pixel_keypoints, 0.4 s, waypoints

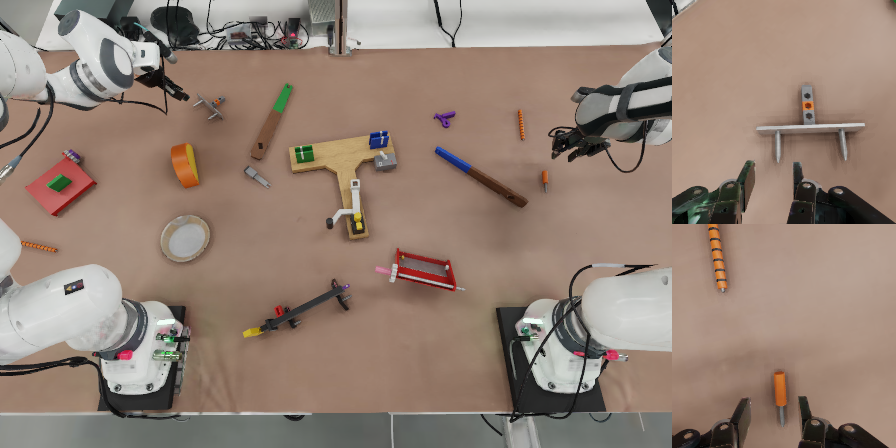R 654 -194 953, 3 36 93, 98 16 -9, 39. L -498 -419 1073, 27 7 96, 72 65 -25, 32. Camera 934, -1 -35 -94

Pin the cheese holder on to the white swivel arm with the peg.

R753370516712404514736410514 L318279499353313498341298500
